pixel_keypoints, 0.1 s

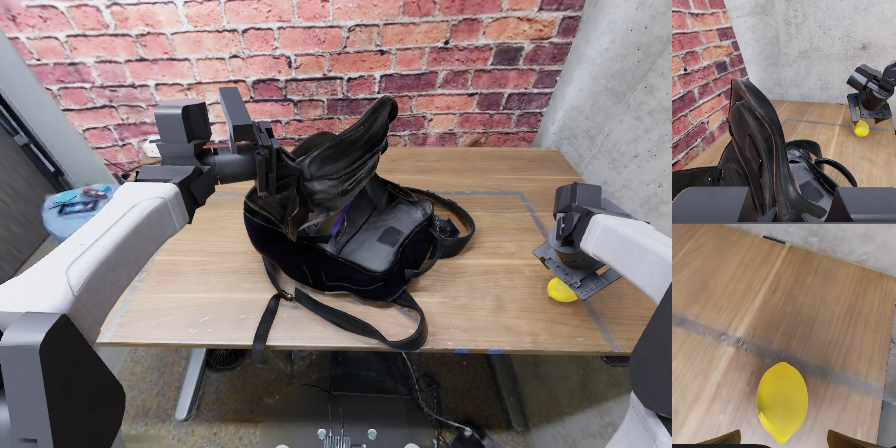R 477 118 657, 65 36 67, 33 66 -68, 74. L -56 -88 556, 91 -21 37, 39 75 -54, 14. Camera 641, -1 -69 -72

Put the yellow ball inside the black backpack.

R714575535707572530743623532 L400442500471432507466421493
